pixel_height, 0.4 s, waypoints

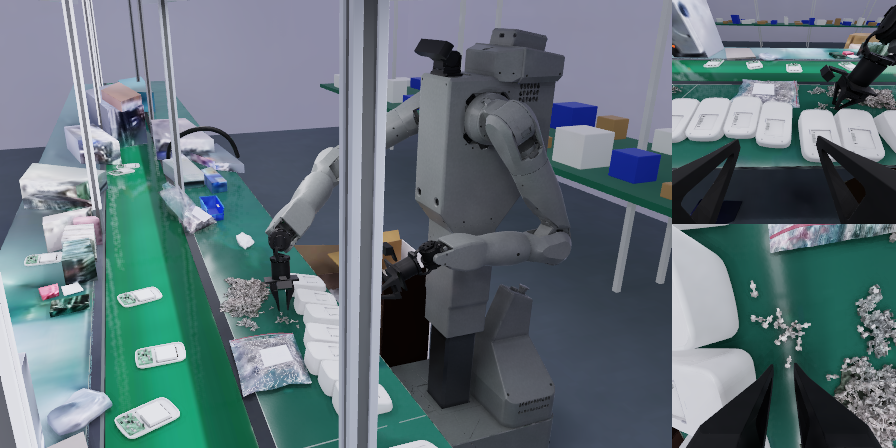R -162 860 1616, 5 98 -21, -98 1 -19, 24. L 94 744 1503, -87 36 -33, -36 1 93, 89. Camera 883, 0 34 94, 100 0 0

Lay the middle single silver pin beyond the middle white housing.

R282312006499500501501 L369288142
